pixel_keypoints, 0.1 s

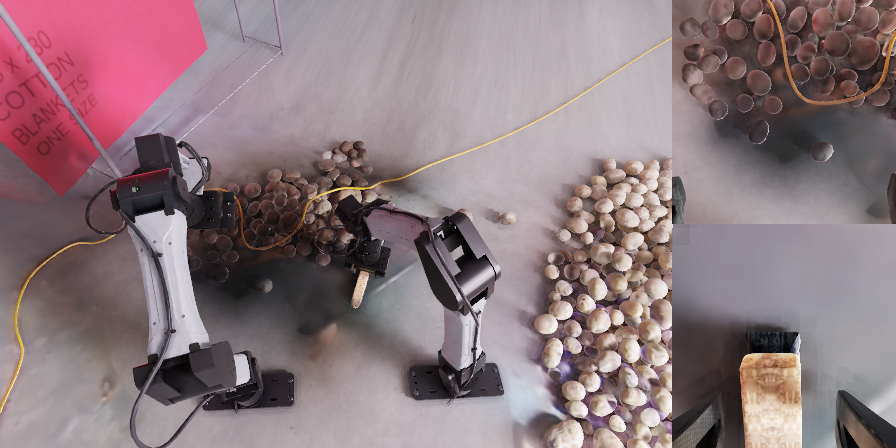R 77 123 1000, 1 57 82, 96 23 -17, 56. L -258 -16 760, -1 10 100, 100 -6 2, 98. Camera 929, -2 -55 -84

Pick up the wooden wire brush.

R532534502518562502543572504
